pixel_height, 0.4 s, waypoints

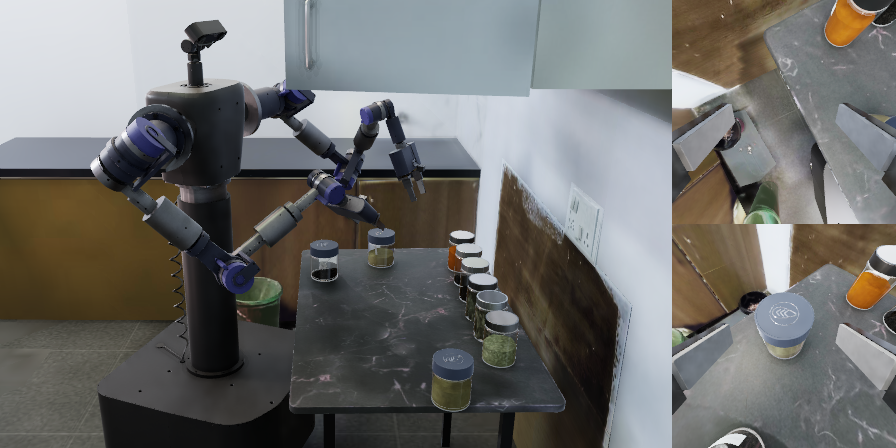R 104 716 1970, 51 63 59, 76 0 -65, 90. L 279 688 2189, 34 92 -17, -43 0 -90, 89. Camera 873, 0 34 94, 100 0 0

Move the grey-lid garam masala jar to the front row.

R370225147500501500500 L418194186500500500501
